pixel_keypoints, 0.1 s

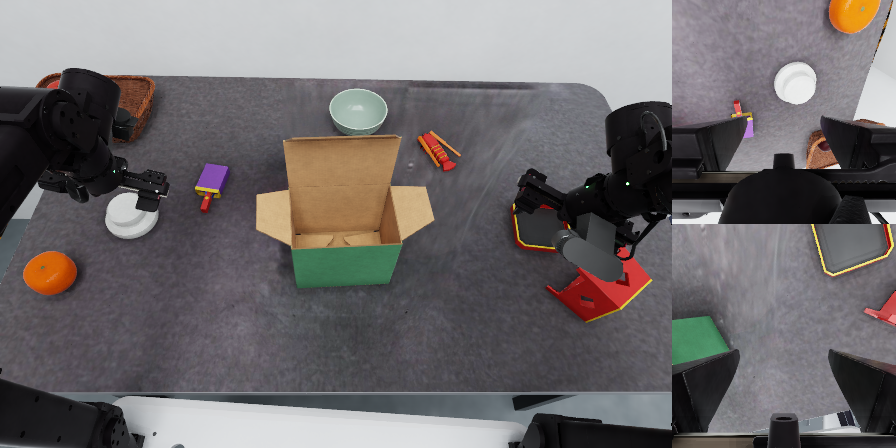R 309 -3 601, -15 23 96, 88 48 2, 80. L -343 -46 624, -25 22 94, -95 -22 -20, 80. Camera 717, 3 -53 -85

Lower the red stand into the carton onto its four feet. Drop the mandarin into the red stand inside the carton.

R809480526710490511748555501 L204425541206467534272497516
